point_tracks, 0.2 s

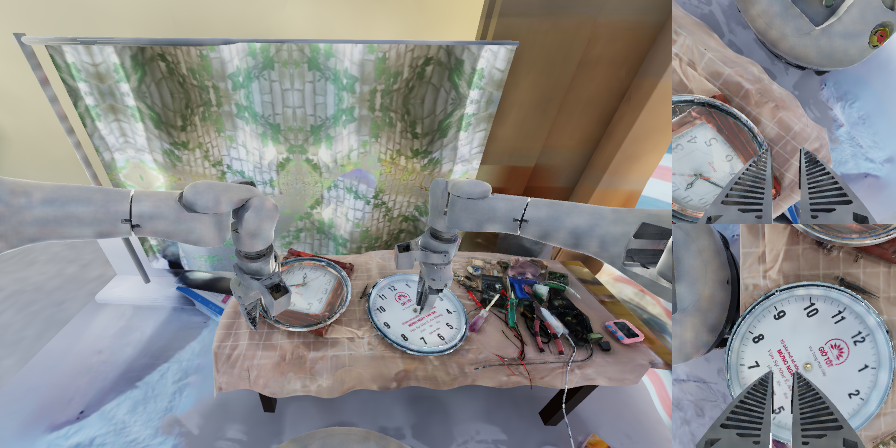R 232 222 732, -1 84 55, 0 -55 84, 25. L -177 230 655, -11 76 64, -74 36 -57, 36. Base. Camera 674, 1 -84 -55
0: (430.8, 273.6, 0.666)
1: (424.1, 313.2, 0.713)
2: (419.8, 300.0, 0.750)
10: (259.3, 288.6, 0.578)
11: (252.2, 325.7, 0.639)
12: (272.7, 312.7, 0.670)
base: (0.000, 0.000, 0.000)

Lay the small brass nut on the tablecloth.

0: (430.7, 273.6, 0.666)
1: (424.2, 313.3, 0.713)
2: (419.8, 299.9, 0.751)
10: (259.3, 288.7, 0.578)
11: (251.9, 325.9, 0.638)
12: (273.0, 312.6, 0.671)
base: (0.010, 0.000, 0.000)
